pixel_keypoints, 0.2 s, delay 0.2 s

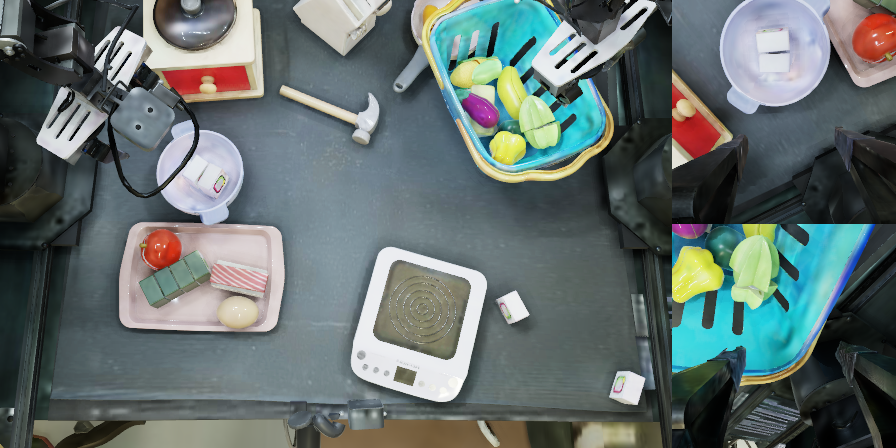R 308 -177 749, 21 26 94, 77 -64 0, 59. L -241 -114 725, 19 28 94, -51 85 -15, 59. Camera 848, 1 -25 -97

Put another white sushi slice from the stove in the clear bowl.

done
